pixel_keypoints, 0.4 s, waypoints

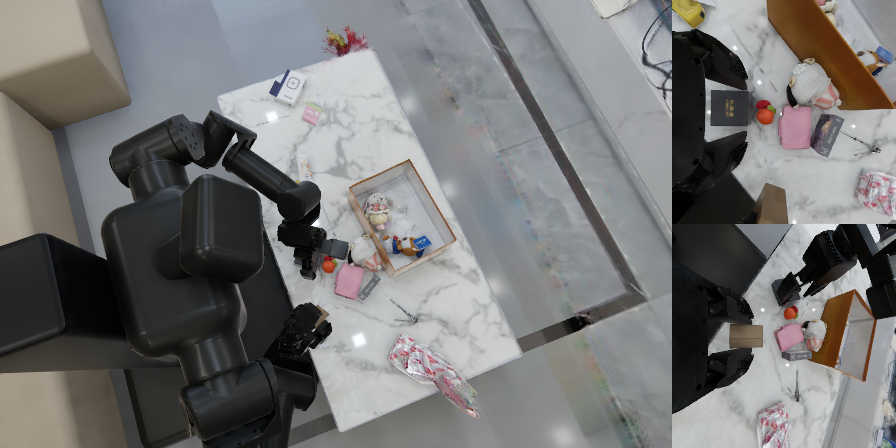R -52 263 1344, 36 -20 91, 78 60 -17, 42. L -52 105 1440, 20 32 93, -25 93 -26, 76. Camera 1457, 0 -28 -96

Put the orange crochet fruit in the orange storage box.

R464664500474630500489647501 L481542491489579491496537490
